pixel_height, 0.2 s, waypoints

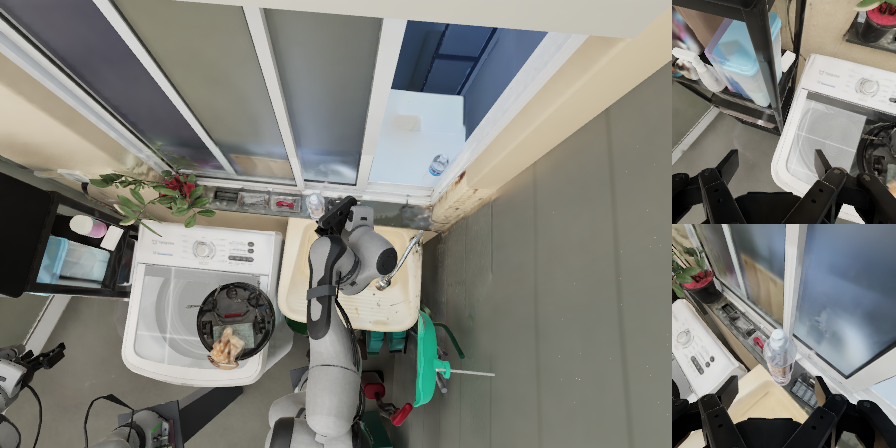R -27 1122 300, -43 72 54, 78 -2 63, 88. L -849 1111 -113, -11 89 45, 98 1 22, 88. Camera 1496, 0 97 23, 100 0 0

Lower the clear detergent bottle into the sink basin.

R327212361500500500500 L048349385500500500501
